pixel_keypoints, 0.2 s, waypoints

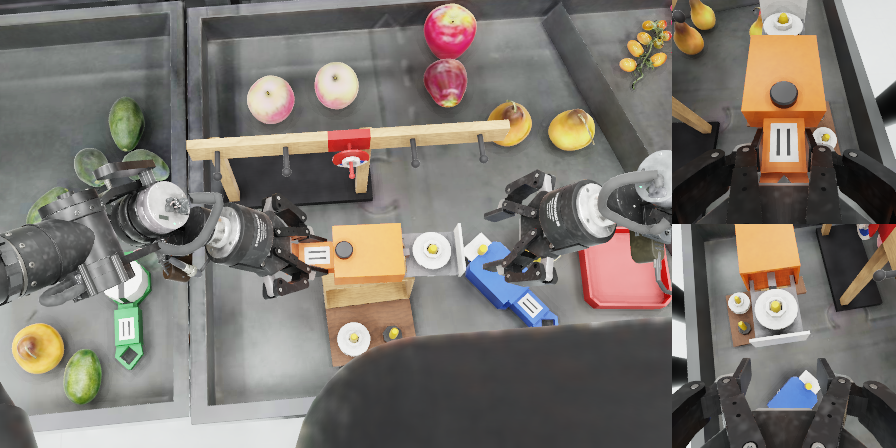R 206 24 848, -50 23 83, 9 -94 32, 66. L -25 45 876, 67 21 72, 5 95 -32, 39. Camera 1053, 0 -33 -94

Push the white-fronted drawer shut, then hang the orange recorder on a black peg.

R727495503655577501656480503 L416523500482559507481538493
